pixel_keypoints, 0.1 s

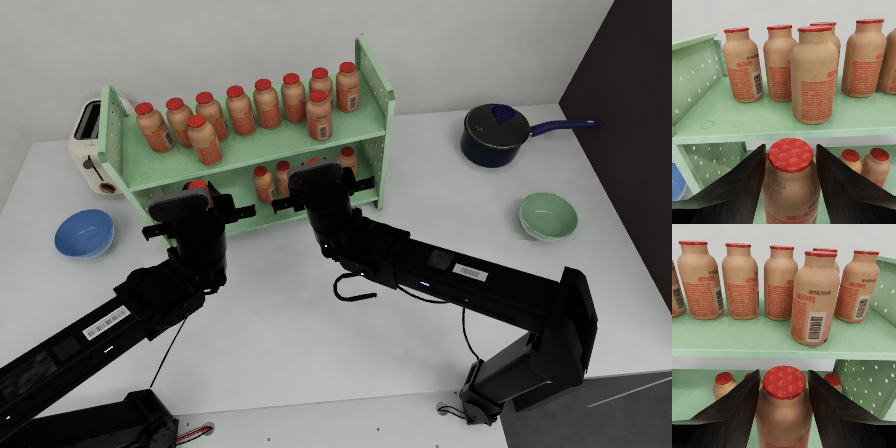R -37 -101 726, -23 -71 67, 97 -24 8, 36. L -231 -57 694, -27 -71 65, 96 -21 17, 35. Camera 843, -2 -54 -84

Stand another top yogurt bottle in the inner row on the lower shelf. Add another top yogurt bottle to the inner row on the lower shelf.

R517497581480439562501427566 L397544588393466572370477574
